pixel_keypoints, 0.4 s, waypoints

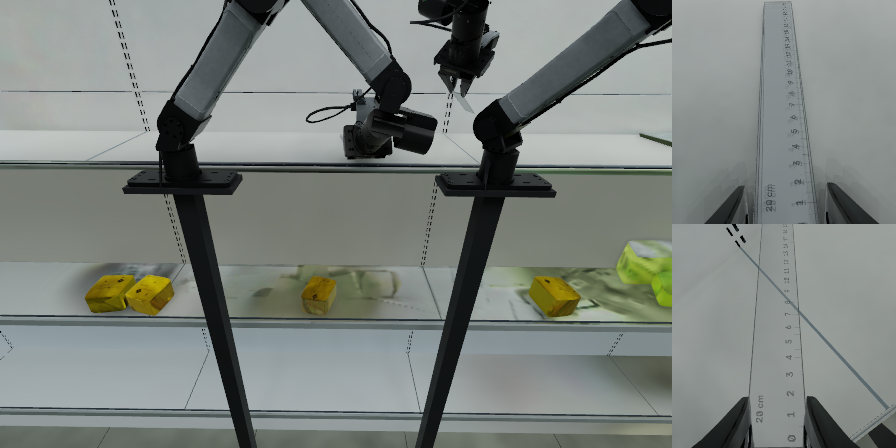R 278 -305 739, 22 40 89, 78 48 -41, 27. L 56 -174 777, -14 4 99, 99 -6 14, 38. Camera 255, 0 -87 -50

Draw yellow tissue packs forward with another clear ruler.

R629228500614295497629303503 L537361492538385494511387492
